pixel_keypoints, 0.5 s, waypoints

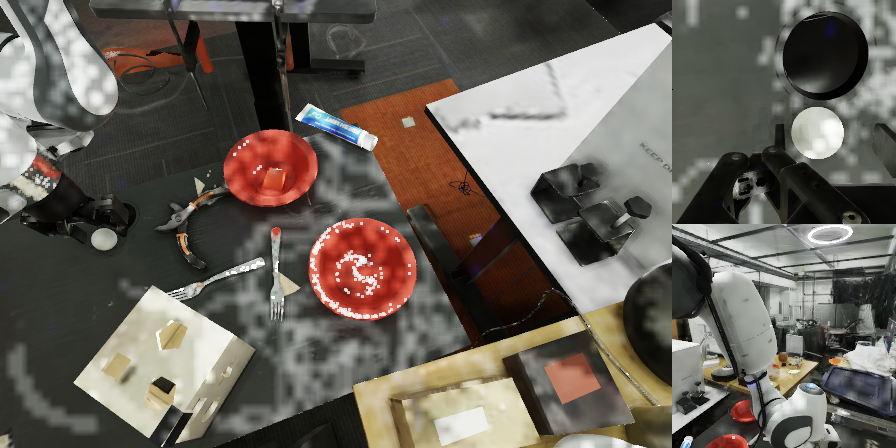R -413 17 646, 1 44 90, 99 -14 5, 66. Camera 624, 0 -45 -89

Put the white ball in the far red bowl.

R229475529250528523296518524
